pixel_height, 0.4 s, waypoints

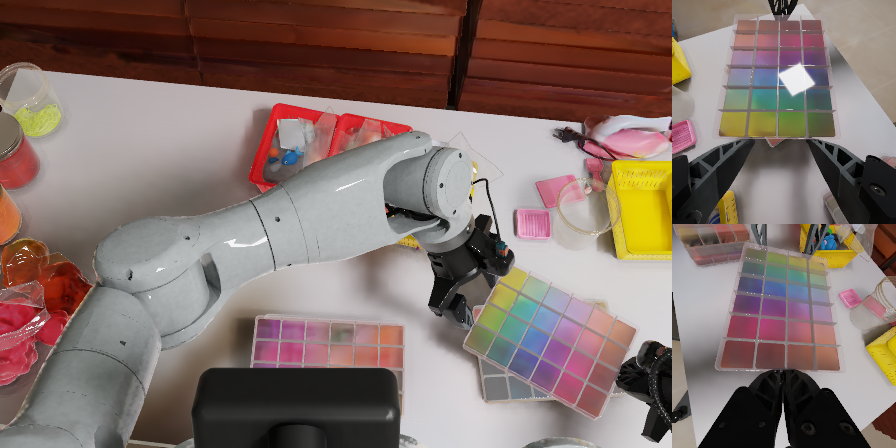R 372 979 297, -37 86 36, 51 -14 85, 0. L 195 981 403, 39 89 -24, -51 0 -86, 64. Camera 1059, 0 88 47, 100 0 0

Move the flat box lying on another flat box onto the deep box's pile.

R575367106502484502500 L436312105499489497499
